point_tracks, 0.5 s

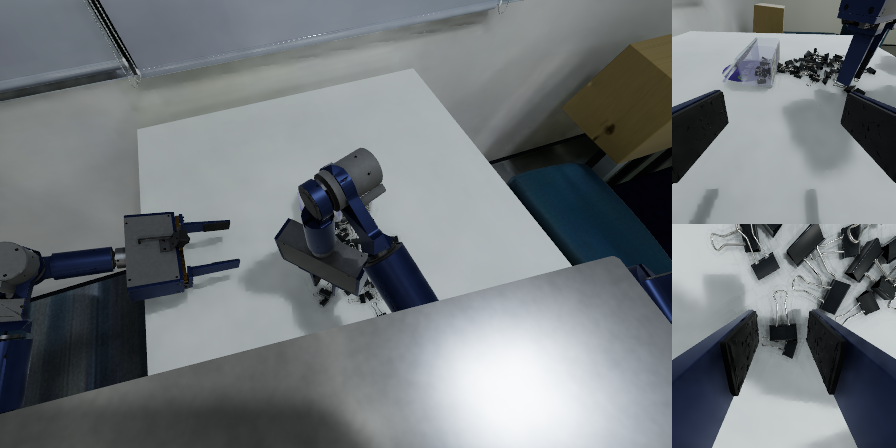R -18 122 653, 2 50 87, 88 40 -25, 36. L -218 40 644, 87 -11 48, 36 80 -49, 86. Base. Head -14 58. Camera 655, 0 -52 -85
0: (324.0, 260.2, 0.549)
1: (315.4, 277.5, 0.660)
2: (339.4, 289.8, 0.646)
10: (160.1, 252.8, 0.587)
11: (233.1, 266.6, 0.618)
12: (222.7, 223.1, 0.670)
base: (0.000, 0.000, 0.000)
head: (-0.245, 1.012)

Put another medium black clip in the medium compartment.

0: (323.2, 264.4, 0.548)
1: (314.3, 281.4, 0.658)
2: (338.3, 294.8, 0.643)
10: (160.1, 252.9, 0.587)
11: (233.1, 266.6, 0.619)
12: (222.7, 223.1, 0.670)
head: (-0.244, 1.010)
